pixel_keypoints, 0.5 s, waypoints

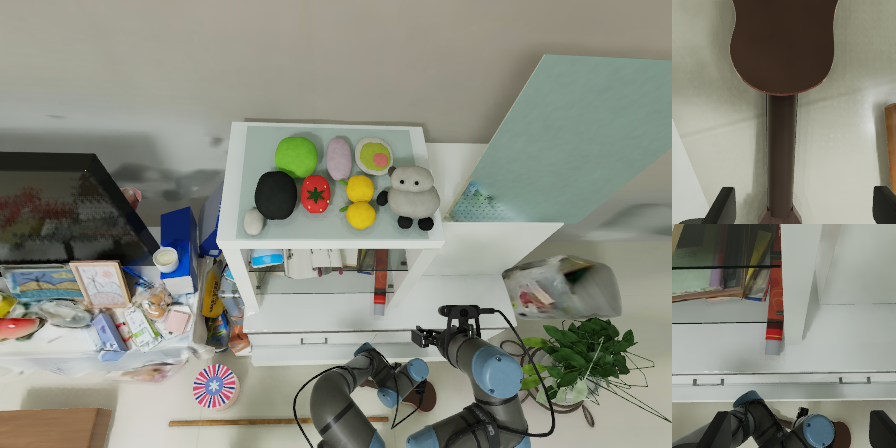R 249 264 946, -8 1 100, 100 1 8, 88. L 218 669 1558, -21 55 81, -17 79 -59, 88. Camera 1774, 8 -50 -86

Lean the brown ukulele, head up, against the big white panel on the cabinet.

L567735520557763522560723519
